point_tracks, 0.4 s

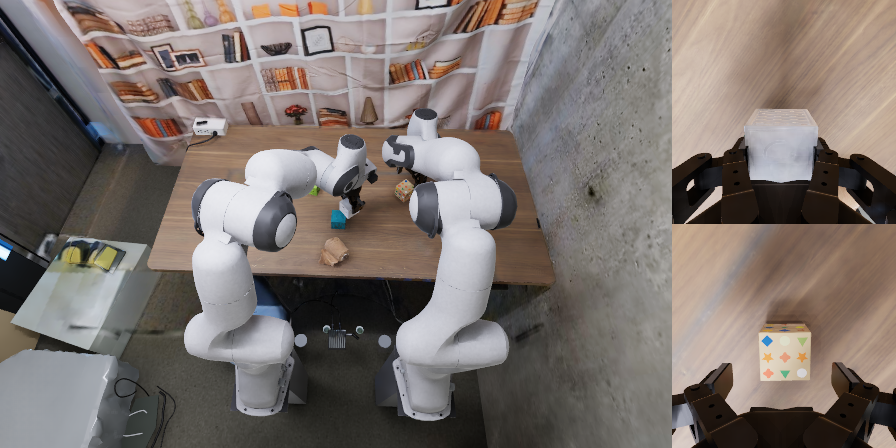R 278 -174 1368, 0 50 86, 62 68 -40, 85. L 50 -69 1282, 1 50 86, 61 69 -40, 44. Camera 1197, 0 -50 -86
0: (413.4, 158.5, 1.265)
1: (398.3, 170.7, 1.389)
2: (417.3, 187.7, 1.348)
10: (350.6, 185.3, 1.178)
11: (355.3, 211.0, 1.269)
12: (344.3, 199.2, 1.295)

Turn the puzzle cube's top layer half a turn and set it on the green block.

0: (413.4, 158.4, 1.265)
1: (398.3, 170.7, 1.389)
2: (417.3, 187.6, 1.347)
10: (343.6, 173.2, 1.205)
11: (344.7, 196.1, 1.302)
12: (341.6, 191.4, 1.313)
